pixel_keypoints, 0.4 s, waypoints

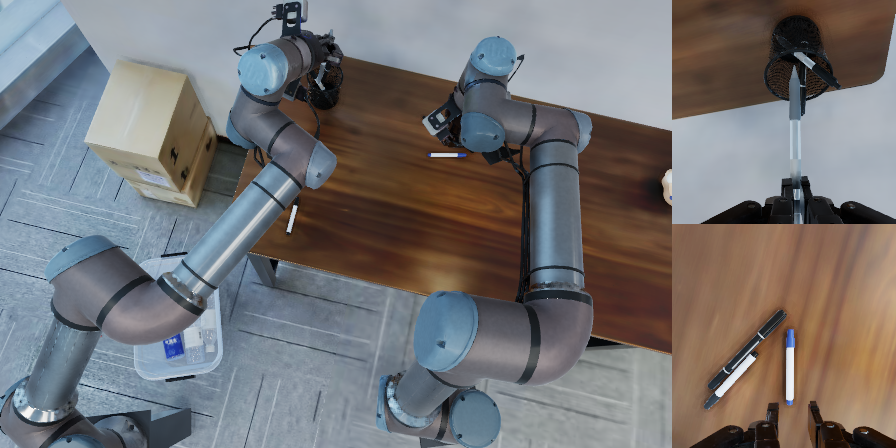R 268 -209 1133, -5 29 96, 2 96 -29, 26. L -19 -398 1028, 35 -48 80, -88 -47 10, 8. Camera 1854, 5 -29 -96

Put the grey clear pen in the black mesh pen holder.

R629350550613371546616400545 L476261562497228541504234542
